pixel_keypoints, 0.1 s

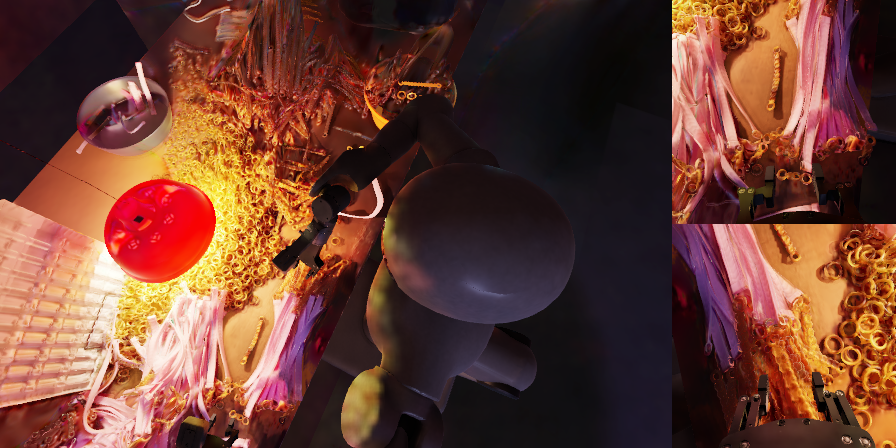R -93 125 922, -33 68 66, -79 -58 21, 40. L -253 441 724, 11 -25 96, 98 18 -7, 35. Camera 1014, 0 -34 -94

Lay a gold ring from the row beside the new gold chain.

R489512510484564509467541512 L357870500
